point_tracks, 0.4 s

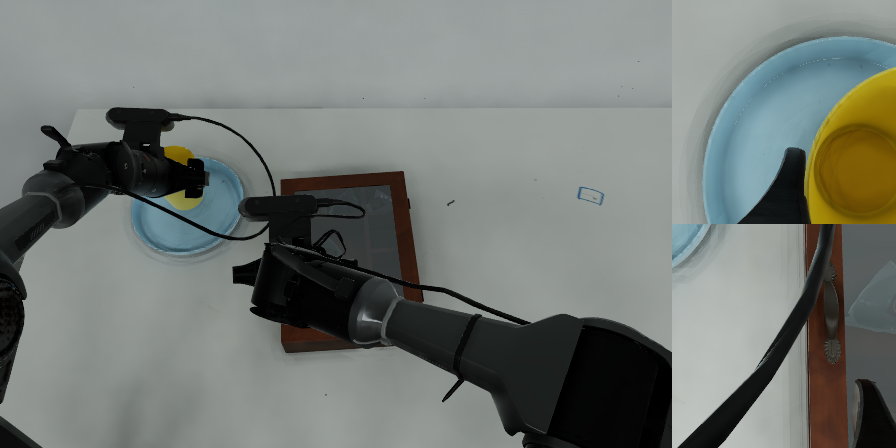R -46 56 687, 1 2 100, 100 -5 -1, 20. L -243 -69 800, 9 -3 100, 99 5 -8, 71. Camera 740, -4 -49 -87
0: (292.2, 273.6, 0.567)
1: (285.2, 267.5, 0.687)
2: (315.8, 265.9, 0.687)
10: (140.0, 173.1, 0.680)
11: (205.1, 179.7, 0.796)
12: (147.4, 176.9, 0.803)

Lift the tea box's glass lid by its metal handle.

0: (280.0, 282.9, 0.574)
1: (277.1, 273.6, 0.694)
2: (307.0, 271.8, 0.693)
10: (140.5, 176.3, 0.686)
11: (203.3, 182.7, 0.802)
12: (148.8, 180.3, 0.809)
